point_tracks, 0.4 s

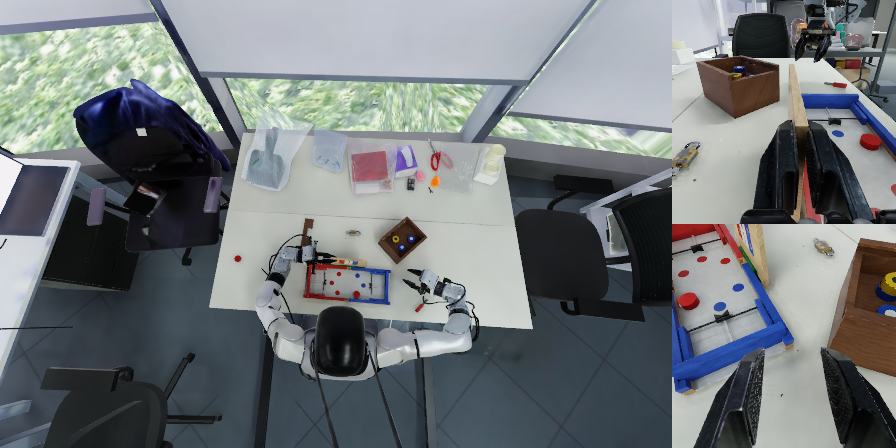R 262 189 1027, -77 -27 58, 51 -81 30, 37. L -8 129 1038, 100 7 -3, -8 94 -32, 7. Camera 1122, 1 -32 -95
0: (439.9, 289.0, 0.957)
1: (404.3, 282.5, 1.018)
2: (411.0, 269.2, 1.035)
10: (301.6, 256.5, 1.042)
11: (333.5, 262.6, 1.034)
12: (334.1, 255.4, 1.043)

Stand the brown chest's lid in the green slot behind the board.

0: (439.9, 288.9, 0.957)
1: (404.2, 282.6, 1.018)
2: (411.0, 269.0, 1.035)
10: (302.2, 256.0, 1.045)
11: (334.2, 261.0, 1.037)
12: (334.6, 255.7, 1.043)
